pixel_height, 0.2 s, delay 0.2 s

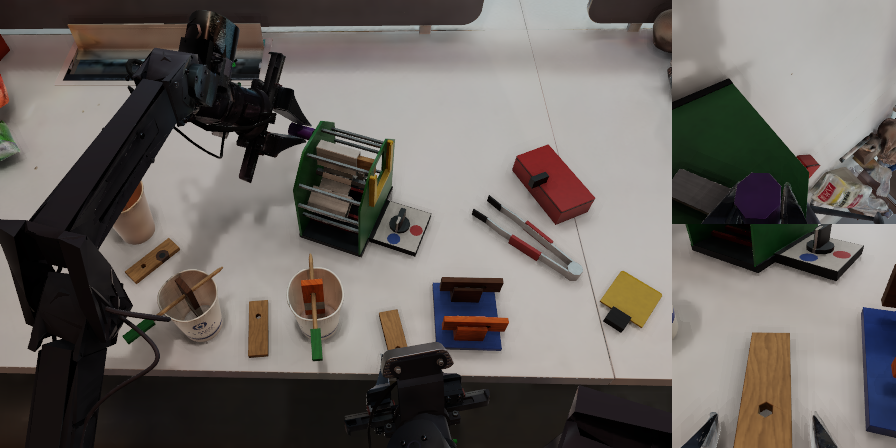R 59 702 270, -17 34 92, 98 1 18, 42. L -70 585 567, 60 72 35, 31 -61 73, 18. Camera 711, -3 82 57, 100 4 0

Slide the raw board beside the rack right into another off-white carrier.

R401362009500500500458 L303131128500501500488
